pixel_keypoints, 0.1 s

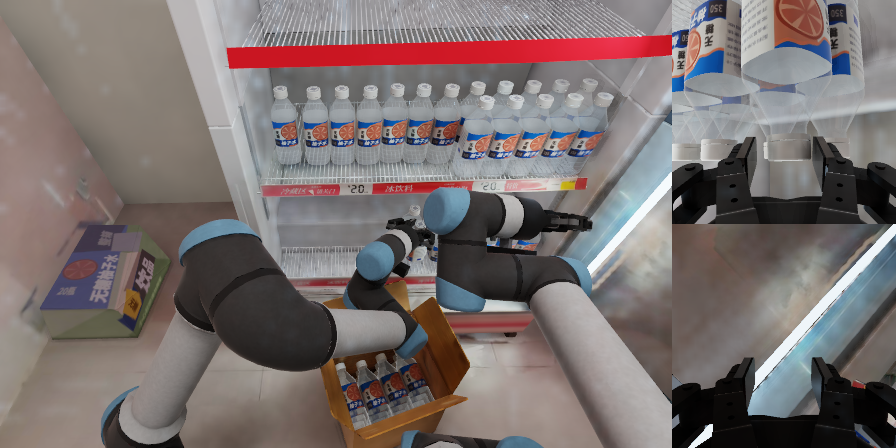R 439 1 659, 94 8 34, -33 -3 94, 40. L 235 8 985, 54 -26 80, -80 -43 40, 40. Camera 1216, -2 -67 -74

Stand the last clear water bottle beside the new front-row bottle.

R684493500751502496717500504 L565522477571495482593511478
